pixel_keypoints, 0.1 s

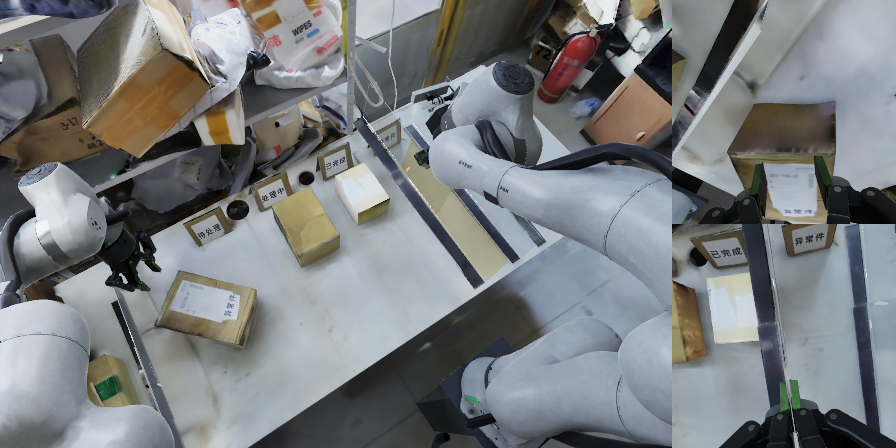R 210 -141 982, -18 25 95, 87 -42 27, 3. L -427 124 981, 22 61 76, 23 -79 57, 48. Camera 1106, 0 -41 -91

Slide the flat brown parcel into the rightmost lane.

R614374498589410499595406497 L285536500322563498310598502
